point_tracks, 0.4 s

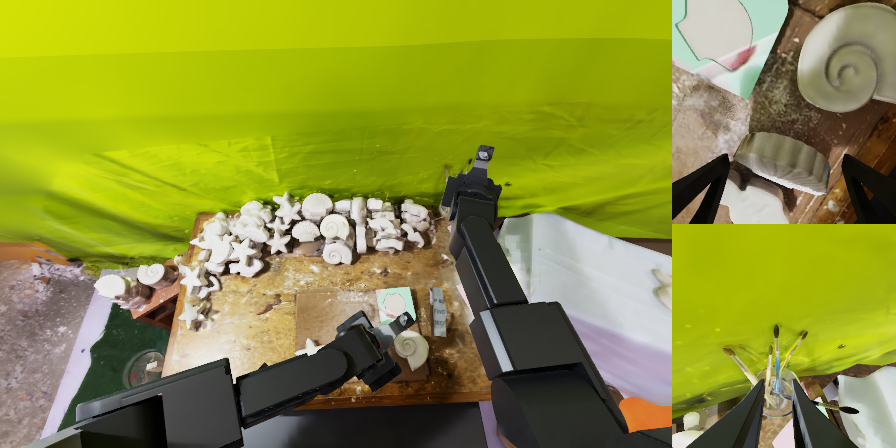R 303 -98 681, 33 -48 82, 94 22 -25, 21. L 77 264 636, 26 34 90, 52 74 -43, 87. Base. Camera 727, -1 -50 -87
0: (471.0, 203.0, 0.583)
1: (459.4, 179.3, 0.686)
2: (478.5, 182.6, 0.675)
10: (361.9, 350.3, 0.528)
11: (387.2, 371.9, 0.613)
12: (358.2, 325.7, 0.659)
base: (0.000, 0.000, 0.000)

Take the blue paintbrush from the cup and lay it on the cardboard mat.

0: (471.0, 203.1, 0.583)
1: (459.6, 179.4, 0.686)
2: (478.3, 182.7, 0.676)
10: (359.6, 350.1, 0.481)
11: (389.2, 372.7, 0.566)
12: (356.4, 323.4, 0.613)
